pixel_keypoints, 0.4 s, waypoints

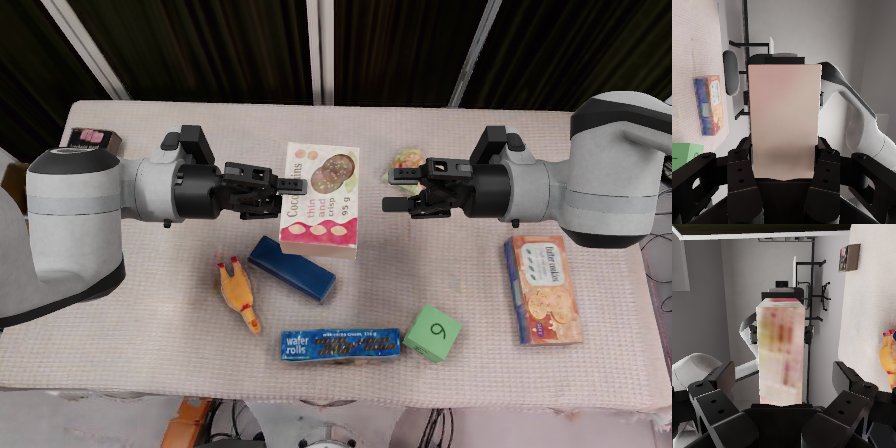R 75 -45 649, -100 0 0, 0 36 93, 85. L -55 -39 641, 100 4 1, 2 -37 -93, 45. Camera 868, 1 -36 -93

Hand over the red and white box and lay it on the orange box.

R639449506560420499550471505 L376443516461429520463458512
